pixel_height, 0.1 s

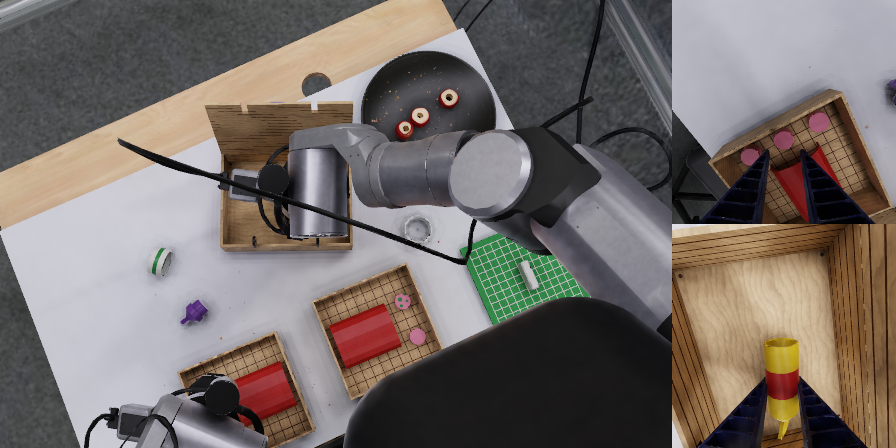R -53 1103 225, -18 97 13, 14 -11 98, 30. L -175 1073 -92, -17 98 2, 9 -1 100, 33. Camera 1129, 0 99 17, 100 0 0

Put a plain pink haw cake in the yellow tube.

R302197040502498510488 L213415040500500500501
